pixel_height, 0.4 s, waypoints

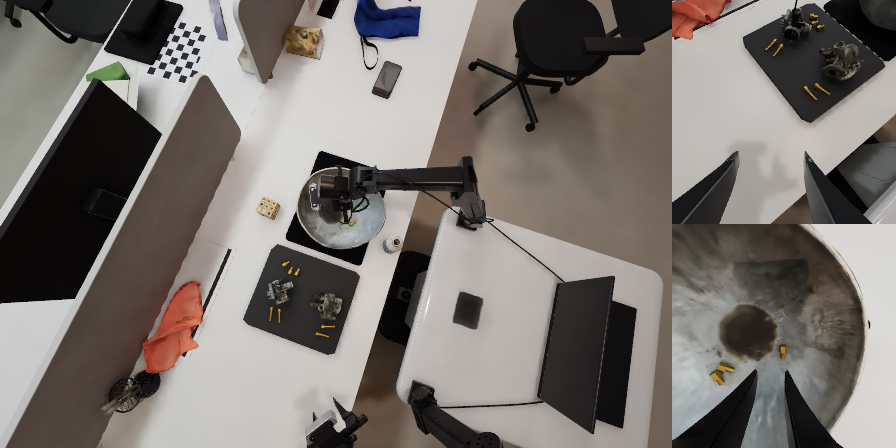R 11 859 269, -22 96 19, -13 -22 97, 27. L -20 798 -328, -38 74 55, 82 0 57, 59. Camera 967, 1 98 20, 100 -1 0

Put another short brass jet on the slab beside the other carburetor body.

R339195067503508496501 L326410169500500500501
